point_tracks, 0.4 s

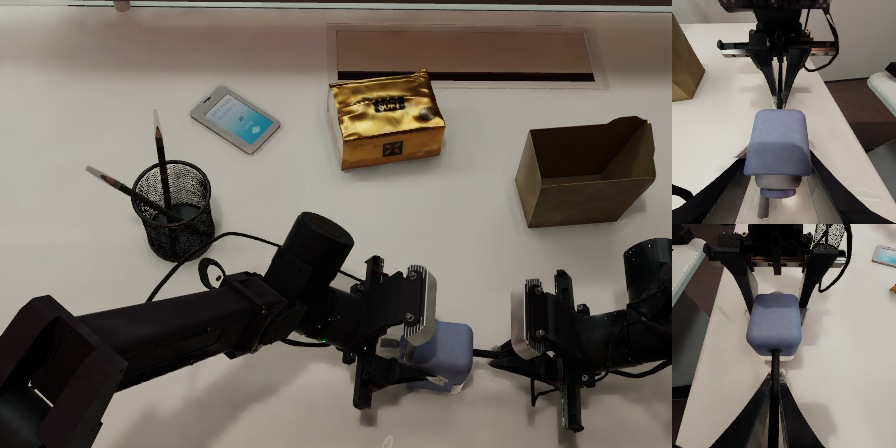R 181 147 864, -80 24 54, 9 -85 52, 6. L 99 138 863, 86 34 39, -11 85 -51, 57. Camera 866, 3 -50 -87
0: (610.3, 340.2, 0.799)
1: (501.7, 369.3, 0.857)
2: (501.4, 347.1, 0.871)
10: (332.3, 317.0, 0.817)
11: (424.6, 383.2, 0.843)
12: (428.2, 317.9, 0.882)

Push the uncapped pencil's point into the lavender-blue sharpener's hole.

0: (598.2, 341.3, 0.800)
1: (490.2, 366.5, 0.860)
2: (490.3, 349.5, 0.871)
10: (331.4, 315.7, 0.817)
11: (424.0, 376.5, 0.847)
12: (426.9, 320.9, 0.880)
